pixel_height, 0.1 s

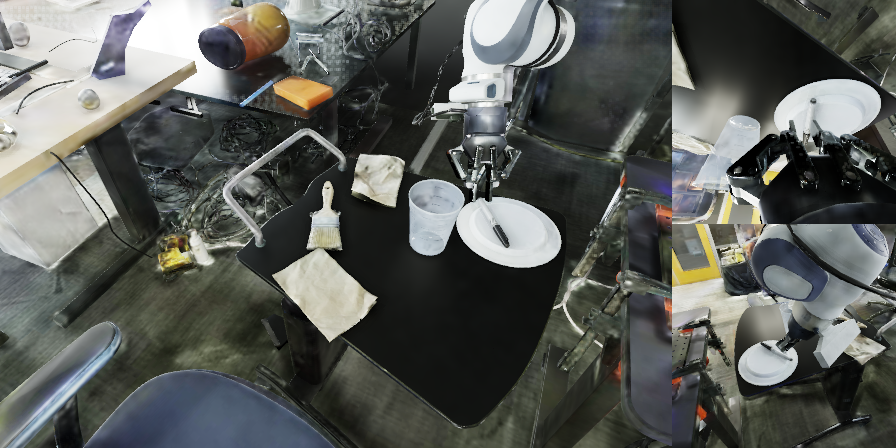R 270 513 615, 0 85 -52, 100 3 5, 28. Camera 566, -1 69 72, 100 2 0

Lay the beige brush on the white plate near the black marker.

R483172114504499497499
